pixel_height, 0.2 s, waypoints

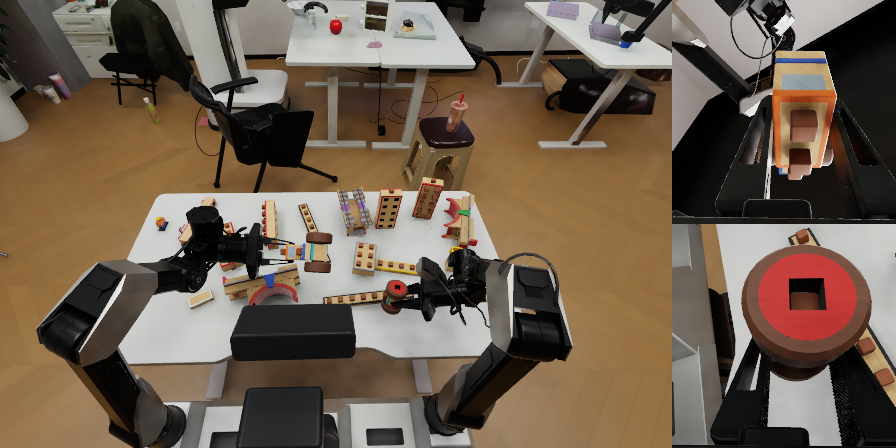R 156 692 322, -89 45 11, 23 23 95, 31. L -98 564 370, 99 13 3, 5 -52 85, 31. Camera 804, 1 78 63, 100 -1 0

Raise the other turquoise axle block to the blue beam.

R387292129495495503469 L293255232510505499469
